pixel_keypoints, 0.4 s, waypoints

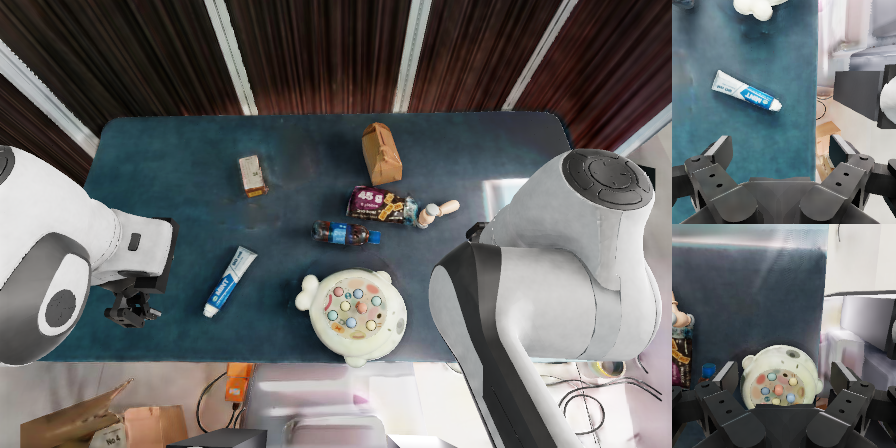R 222 97 598, 0 42 91, 2 91 -42, 83. L -280 96 585, 2 41 91, -3 91 -41, 85. Camera 883, -2 -41 -91

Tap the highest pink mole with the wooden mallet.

R651478658615491623632562632
